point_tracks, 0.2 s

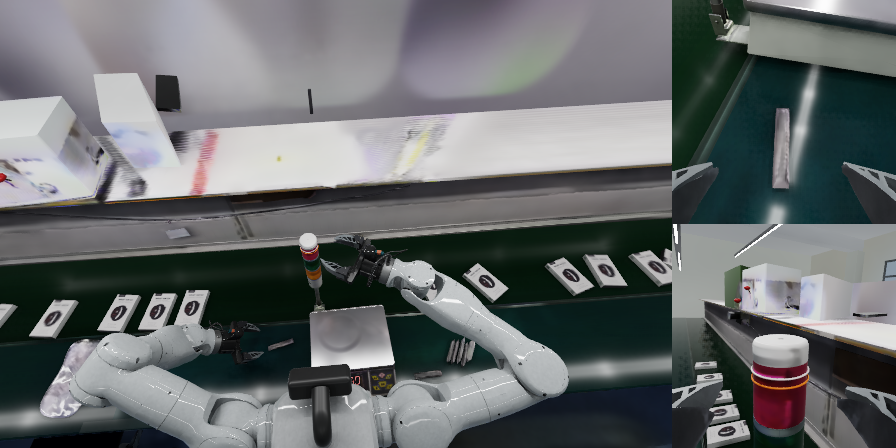R -13 80 844, -91 -31 27, 41 -72 56, 78. L -288 437 1073, 70 27 67, 31 72 -62, 78. Camera 1198, -3 -64 -77
0: (370.2, 265.8, 0.812)
1: (324.1, 264.9, 0.817)
2: (338.2, 239.0, 0.872)
10: (227.7, 341.9, 0.993)
11: (260.3, 355.0, 1.042)
12: (256.4, 329.3, 1.103)

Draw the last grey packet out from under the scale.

done
